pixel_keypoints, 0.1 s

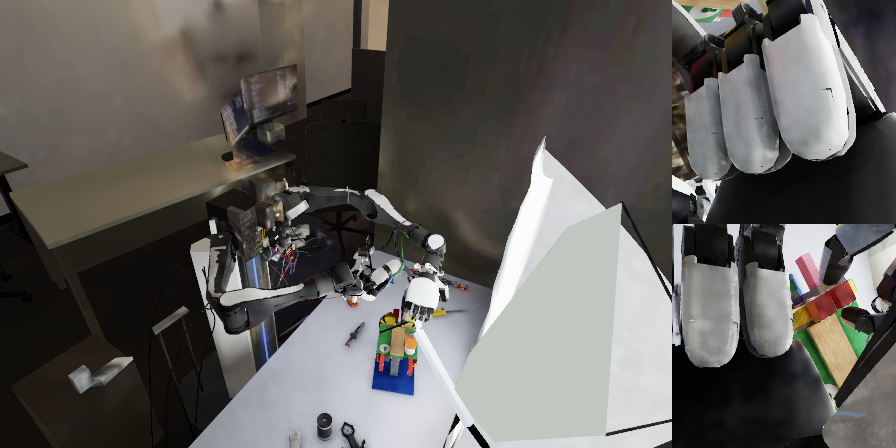R 172 145 1224, 97 -16 19, 9 -50 -86, 89, tips 28 131 77, 32 16 84, 22 77 10, 38 76 -3, 52 74 -17. L 218 290 1234, -65 56 51, -18 54 -82, 27, tips 32 -95 74, 33 -41 76, 21 -71 12, 35 -70 -1, 51 -70 -13. Camera 1092, 0 -85 -53

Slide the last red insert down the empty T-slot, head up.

R518580500551580503558557496t500499500i500500500m500500500 L598610498569646494569626502t500497501i500502500r500500500
